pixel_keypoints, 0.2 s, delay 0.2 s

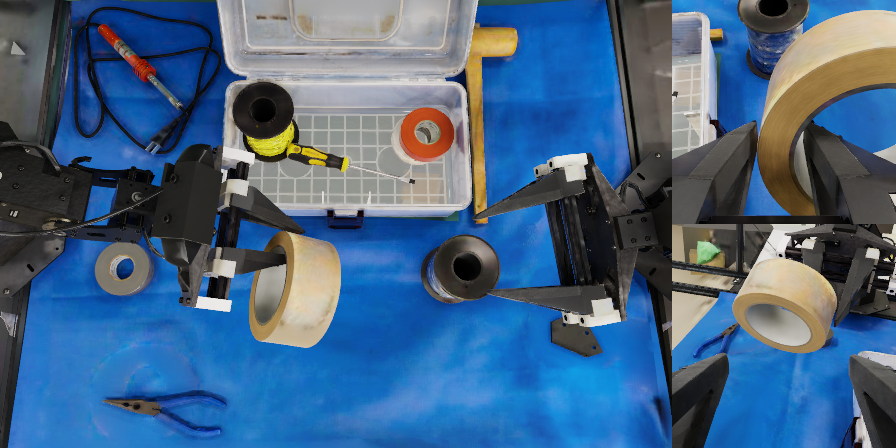R 144 26 450, -99 15 -3, -15 -98 11, 63. L -45 21 506, 87 20 46, -12 97 -19, 19. Camera 678, 0 -21 -98

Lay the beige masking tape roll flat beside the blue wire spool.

R744575530630670522613538533 L349496529474518475474489468
